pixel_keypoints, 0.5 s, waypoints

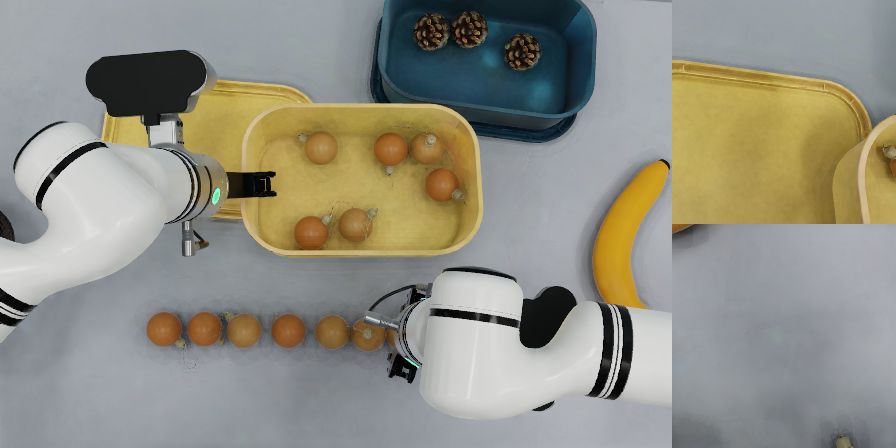R 71 116 814, -5 15 99, -27 95 -16, 45. L -90 -39 804, 21 -5 98, 98 -4 -21, 4. Camera 857, 4 -26 -96

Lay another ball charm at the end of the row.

R618532391600509408589601408 L371444500423443501405444500
